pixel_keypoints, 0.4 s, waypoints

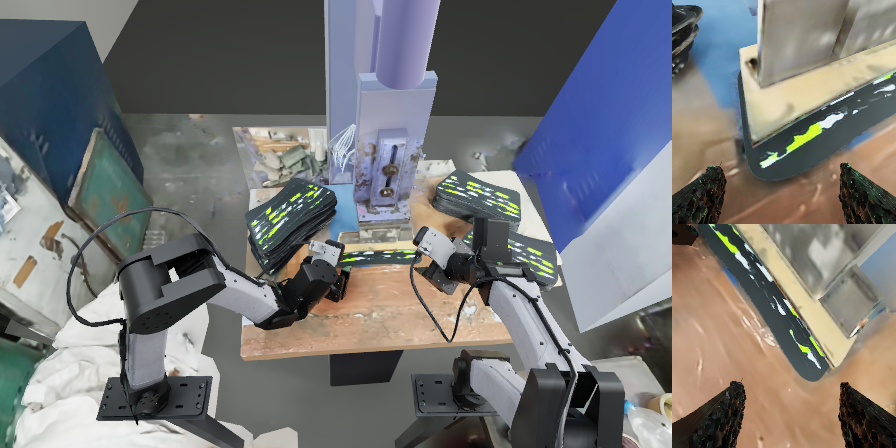R 196 81 873, -44 -4 90, 55 -80 24, 52. L 0 98 941, 41 -33 85, 90 31 -31, 62. Camera 853, 0 -57 -82

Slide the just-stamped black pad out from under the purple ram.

R626576558574574540597547554 L480595500519567496491551497
